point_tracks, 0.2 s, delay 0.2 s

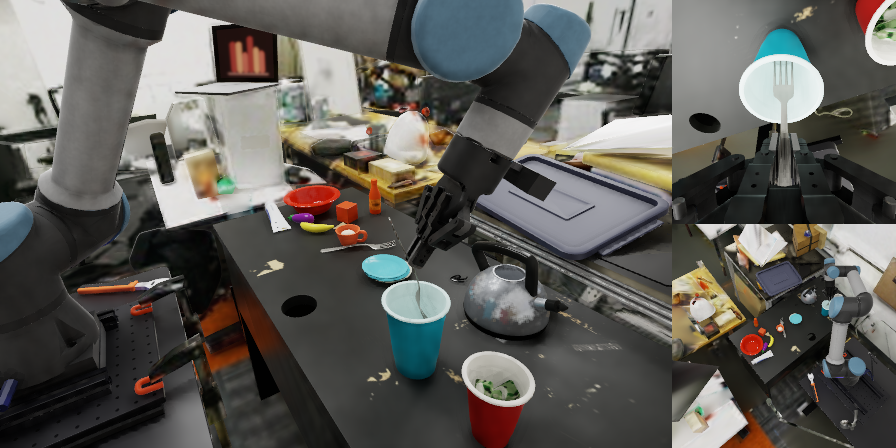R 111 37 504, -42 84 35, 8 42 -90, 8. Camera 462, -9 -90 -43
0: (468.3, 172.2, 0.462)
1: (416.5, 246.6, 0.517)
2: (422.4, 257.0, 0.492)

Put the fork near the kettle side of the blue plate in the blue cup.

0: (458.1, 220.8, 0.493)
1: (410.6, 287.7, 0.544)
2: (414.3, 296.0, 0.526)
